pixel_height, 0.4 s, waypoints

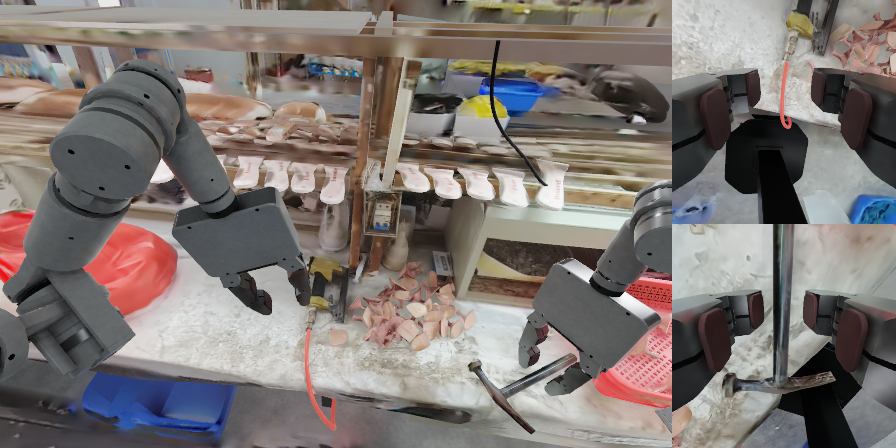R 452 679 364, 1 100 0, 39 0 -92, 53. L -100 517 429, 19 96 21, 97 -21 10, 67. Base. Camera 701, 0 60 80, 100 -1 0

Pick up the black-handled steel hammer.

R537377012500500501477 L285301184500500500501 B500500500
